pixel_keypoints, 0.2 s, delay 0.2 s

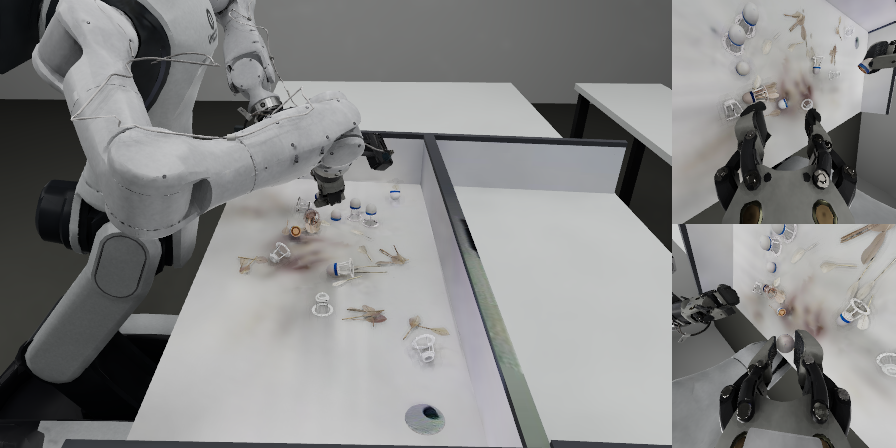R -20 -58 1124, -5 36 93, 35 88 -32, 23. L -87 -125 1317, 47 87 -17, -10 -14 -99, 52. Camera 653, 0 -88 -48

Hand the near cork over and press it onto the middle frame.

R482447469484487467489499472 L444357509462424519464429524
